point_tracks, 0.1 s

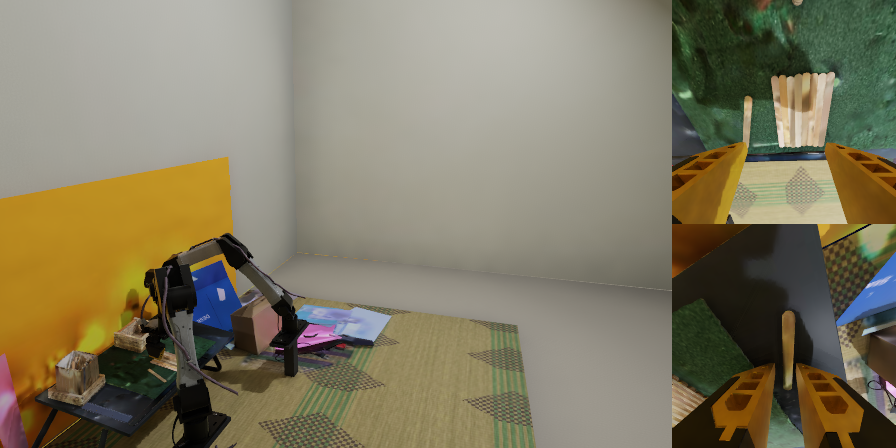R -643 384 1772, -10 95 31, 64 -17 74, 20. L -567 425 1509, -11 95 31, 37 -25 90, 78. Camera 855, 0 -97 -25
0: (172.8, 293.9, 1.735)
1: (168.5, 322.9, 1.757)
2: (177.7, 319.5, 1.787)
10: (167.2, 319.1, 1.472)
11: (177.4, 343.4, 1.553)
12: (156.8, 358.1, 1.464)

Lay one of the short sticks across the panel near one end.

0: (173.3, 295.0, 1.737)
1: (169.2, 324.0, 1.758)
2: (178.4, 320.6, 1.788)
10: (163.1, 321.3, 1.436)
11: (174.9, 345.8, 1.518)
12: (150.6, 360.1, 1.435)
